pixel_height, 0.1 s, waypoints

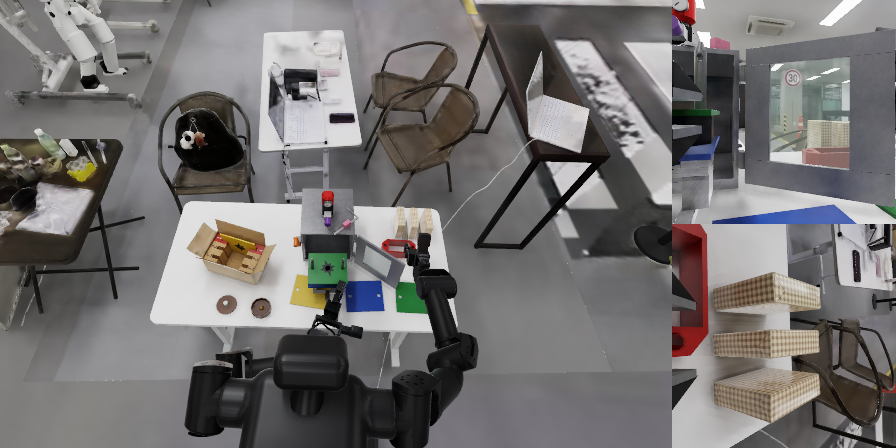R 352 1299 758, 6 55 83, 100 0 -7, 44. L 48 1257 559, 32 0 95, 0 100 0, 20. Camera 1380, 2 83 56, 100 -2 0

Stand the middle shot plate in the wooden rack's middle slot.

R414247086500500500501 L342283124500495500480
